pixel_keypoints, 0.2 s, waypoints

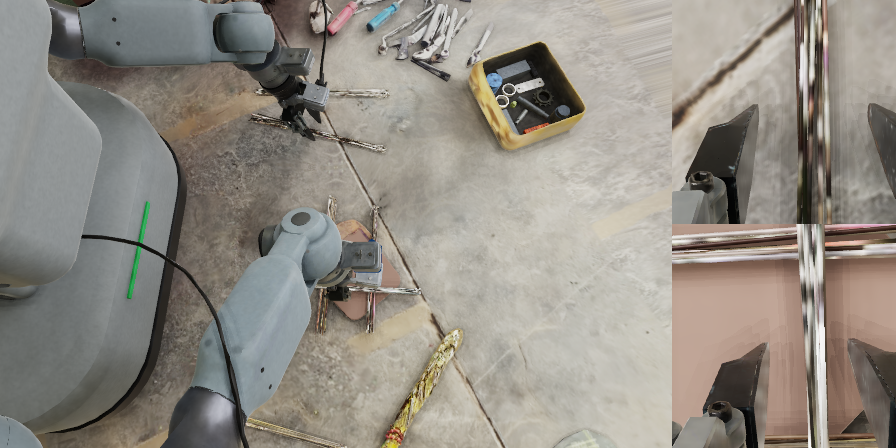R 25 119 953, 21 31 93, -6 95 -31, 34. L -45 -207 1075, 36 38 85, -27 92 -29, 44. Camera 979, 0 -31 -95

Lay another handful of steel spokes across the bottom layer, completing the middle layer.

R500572500514571501511615500 L456313506478367511481355499
